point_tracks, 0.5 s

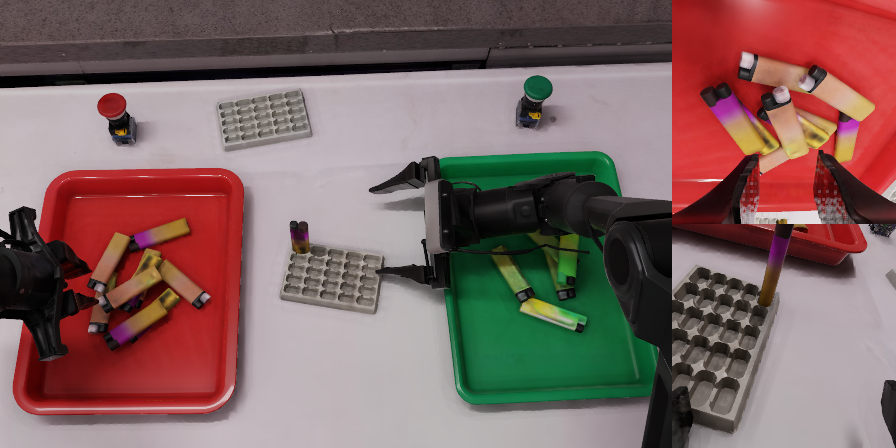R 58 8 925, -88 14 45, -6 -98 20, 100. L -284 71 813, 29 17 94, -29 -92 25, 30. Camera 871, 0 -43 -90
0: (474.5, 216.2, 0.871)
1: (385.5, 277.3, 0.913)
2: (379.1, 184.2, 0.937)
10: (2.2, 278.0, 0.700)
11: (75.1, 267.2, 0.819)
12: (84.3, 310.1, 0.807)

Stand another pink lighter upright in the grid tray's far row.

0: (474.8, 217.3, 0.873)
1: (387.2, 279.3, 0.916)
2: (380.2, 186.6, 0.941)
10: (-9.3, 287.3, 0.720)
11: (71.3, 272.7, 0.837)
12: (88.2, 308.8, 0.821)
